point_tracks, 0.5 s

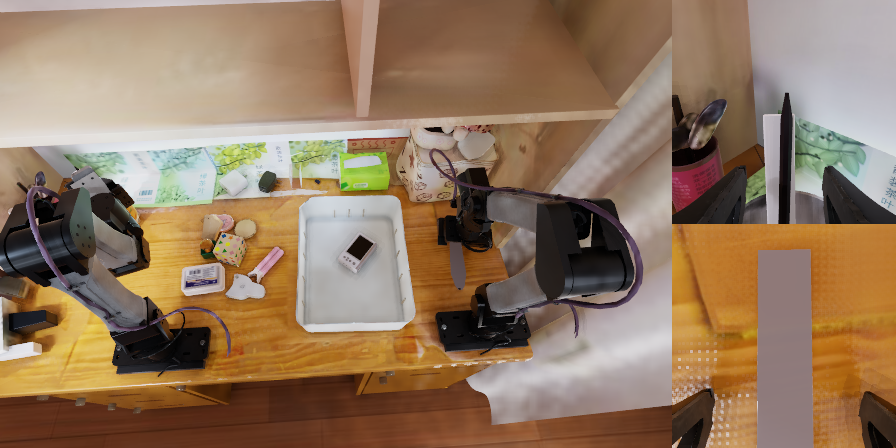R 310 43 949, 3 35 94, 100 6 -5, 74. L -567 -89 858, -69 -62 38, 72 -60 34, 39. Camera 858, 0 -51 -86
0: (472.1, 224.5, 0.837)
1: (438.8, 239.6, 0.952)
2: (476.0, 242.0, 0.946)
10: (114.4, 217.0, 0.812)
11: (102.4, 178.2, 0.868)
12: (78.1, 192.7, 0.848)

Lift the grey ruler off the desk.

0: (471.1, 224.8, 0.842)
1: (437.8, 239.5, 0.957)
2: (475.2, 241.9, 0.952)
10: (114.8, 217.0, 0.813)
11: (103.1, 178.9, 0.871)
12: (78.5, 193.4, 0.850)
